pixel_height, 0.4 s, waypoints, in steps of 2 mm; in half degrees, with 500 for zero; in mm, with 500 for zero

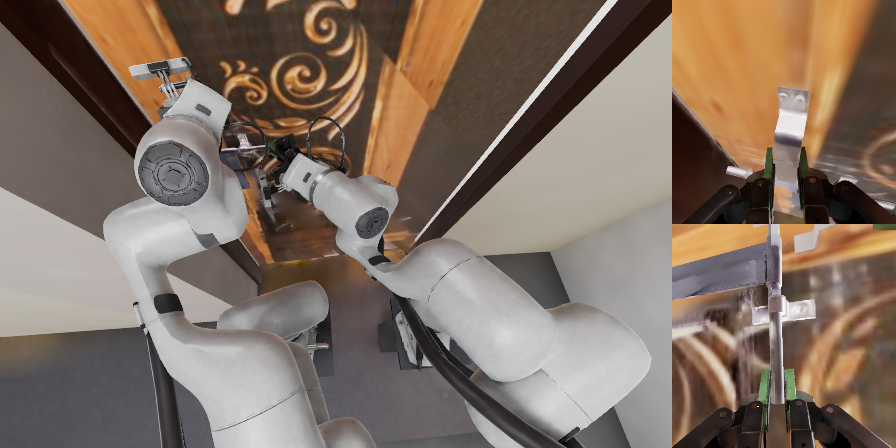R -128 551 455, -62 30 72, -6 -94 34, 16. L -273 451 436, -32 56 77, 92 0 39, 22. Camera 1610, 4 91 42, 100 -4 0

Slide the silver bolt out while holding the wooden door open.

R263150529500503501484 L197126579502499502478
